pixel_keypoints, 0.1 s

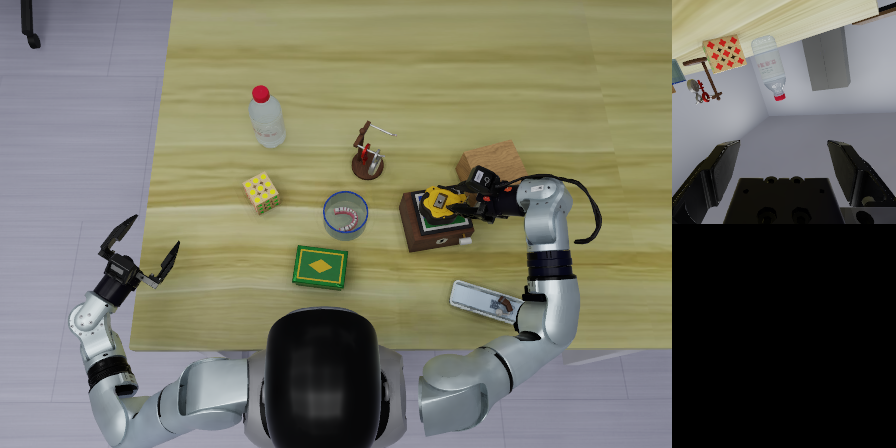R 207 -45 911, -65 -8 75, -44 85 -30, 36. L -308 16 896, 50 -81 31, -83 -54 -9, 79. Camera 975, 2 -35 -94

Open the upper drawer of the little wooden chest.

R700475496645432489630463496 L276604500294490500346539500
